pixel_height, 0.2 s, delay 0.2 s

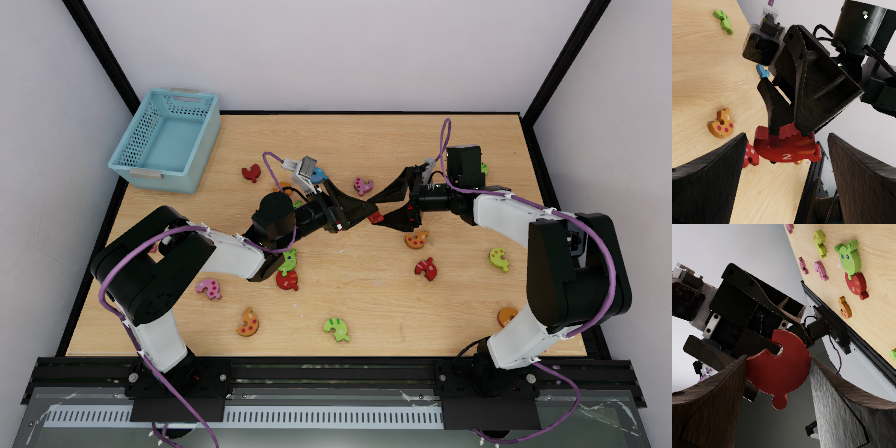R 85 675 426, -93 33 17, 24 88 -41, 49. L 60 666 426, 84 -2 54, 28 -84 -46, 66. Camera 849, 0 86 50, 100 0 0

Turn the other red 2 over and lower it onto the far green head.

R376209175500500500487 L367211176498501502499
